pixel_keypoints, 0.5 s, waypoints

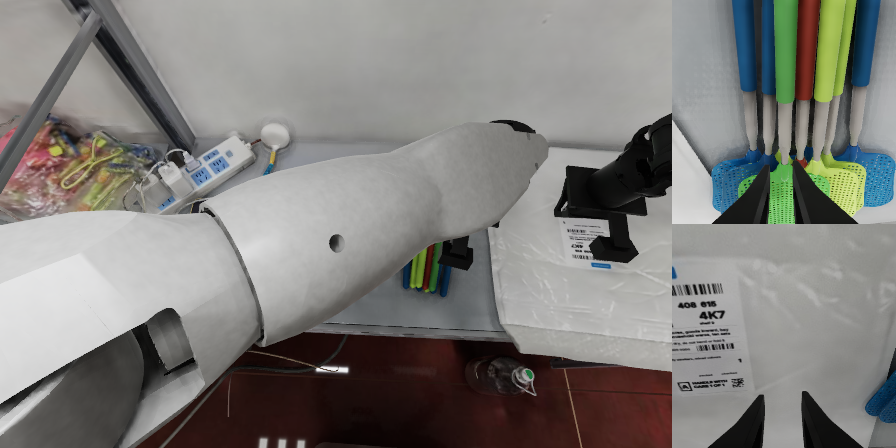R 394 -22 546, 4 31 95, -99 -13 9, 23. L 199 -11 560, 7 30 95, -96 -23 15, 14. Base. Head 0 58. Camera 572, -2 -44 -90

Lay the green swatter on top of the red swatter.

R785435500740482501717478500 L635454503604491502621497503
